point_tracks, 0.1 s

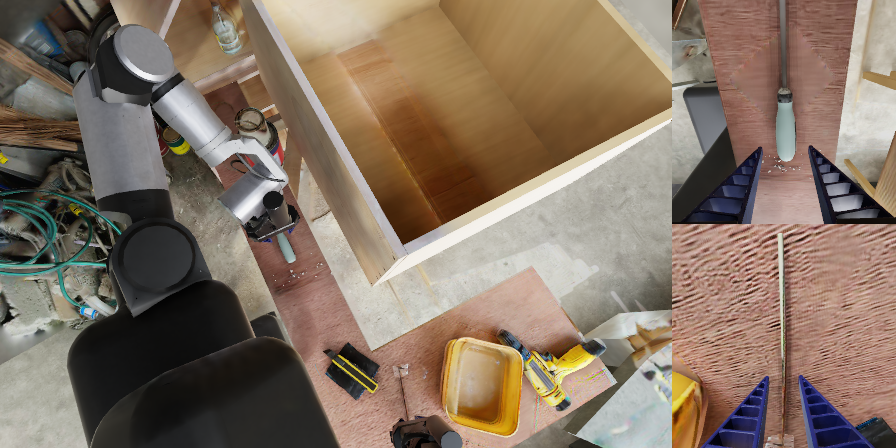R 173 463 873, 0 29 96, -98 18 -5, 31. L -143 28 938, -1 29 96, 90 -42 13, 48. Camera 985, 0 -29 -96
0: (420.6, 433.8, 0.759)
1: (420.3, 418.6, 0.875)
2: (399.1, 423.0, 0.872)
10: (271.8, 221.1, 0.823)
11: (291.7, 229.5, 0.942)
12: (267.0, 240.7, 0.933)

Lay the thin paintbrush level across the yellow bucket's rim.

0: (420.1, 433.8, 0.760)
1: (418.8, 418.9, 0.876)
2: (399.7, 423.0, 0.873)
10: (271.8, 221.2, 0.823)
11: (291.8, 229.4, 0.942)
12: (266.9, 240.8, 0.933)
